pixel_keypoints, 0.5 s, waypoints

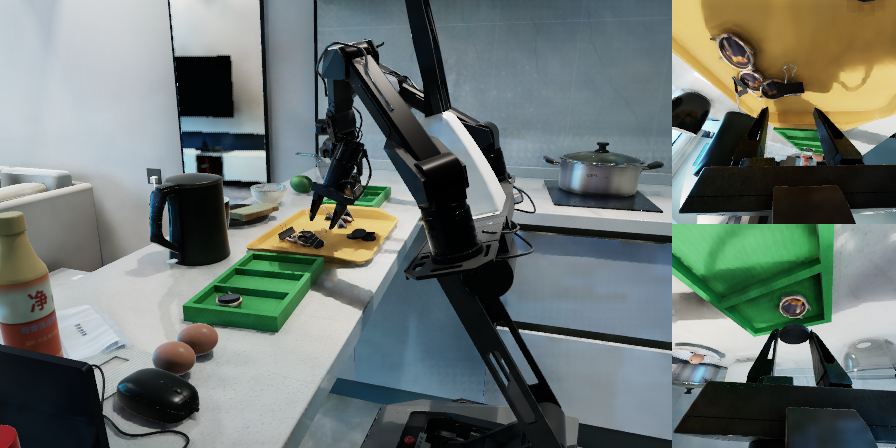R 68 -181 1697, 23 83 51, -74 -19 64, 37. L -34 -6 1169, -36 92 15, 75 39 -53, 55. Camera 389, 0 -96 -28

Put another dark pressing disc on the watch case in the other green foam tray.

R512376502525425504515422500 L505427502500508500475488503
